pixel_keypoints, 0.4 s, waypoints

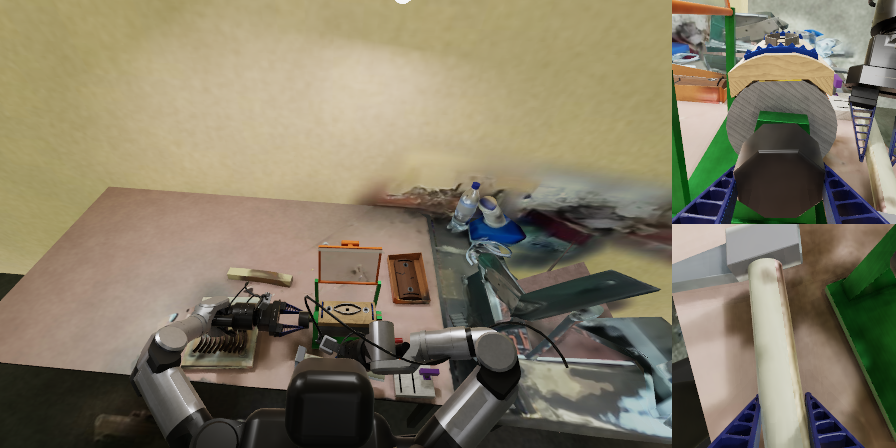R -11 455 996, -52 46 72, 37 -64 67, 30. L -113 322 1040, 100 3 1, -2 64 -77, 54. Camera 1077, 3 -70 -71

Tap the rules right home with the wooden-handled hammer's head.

R516703506494717512498703499 L431641501466652510468633492
